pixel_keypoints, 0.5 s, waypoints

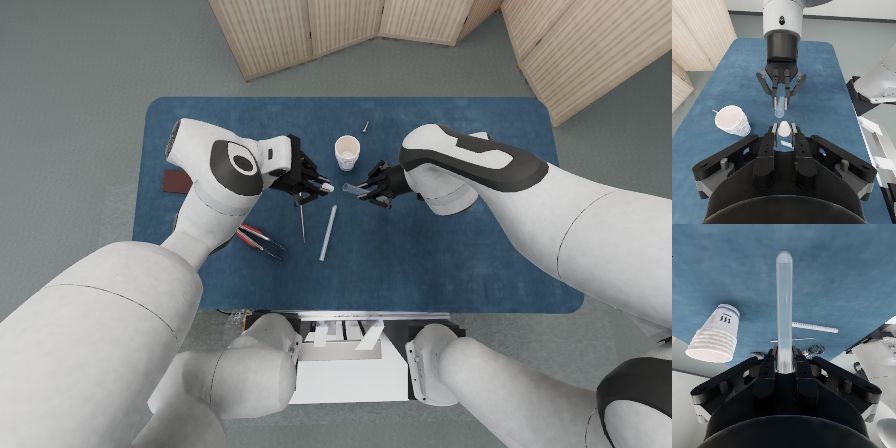R 80 -92 744, -68 16 71, 2 98 -20, 20. L -35 -95 657, 69 12 72, 5 98 -21, 19. Camera 857, -1 -18 -98

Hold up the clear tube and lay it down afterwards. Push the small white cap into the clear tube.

R565438491528450487528461493 L453431507493453504493441497
